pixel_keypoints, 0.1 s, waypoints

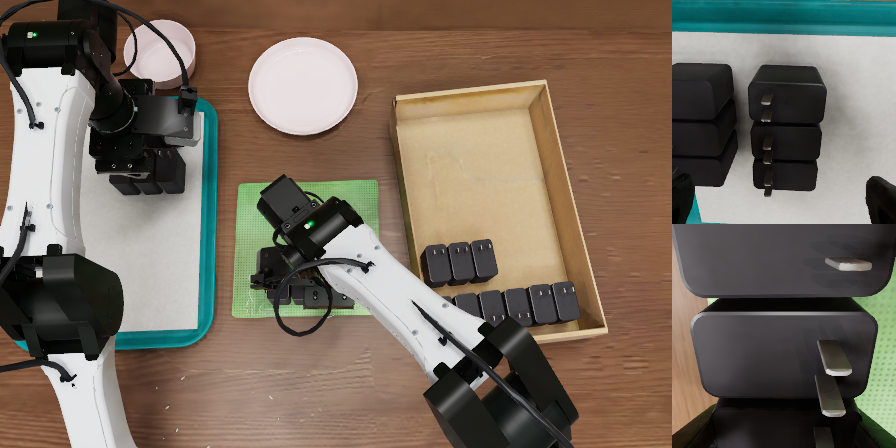R -10 82 829, 1 29 96, 0 -96 29, 56. L -276 -114 799, -2 23 97, 3 97 -23, 82. Camera 877, 1 -28 -96

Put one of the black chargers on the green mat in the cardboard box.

R494537448493597459493534453 L275324501305433499308328501
